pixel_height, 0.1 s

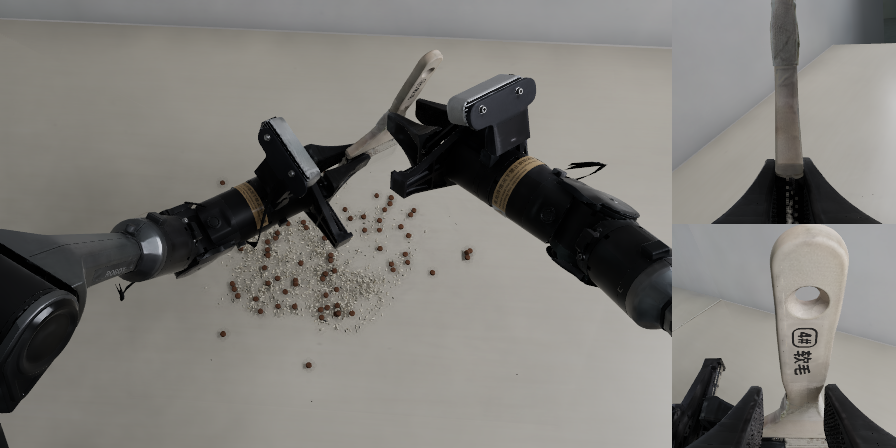R 77 566 400, -62 29 73, 79 20 58, 32. L 21 658 411, 81 17 56, 53 19 -82, 11. Camera 835, 0 90 44, 100 0 0

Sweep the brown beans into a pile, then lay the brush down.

R402109263499501499499 L355157177500500500489
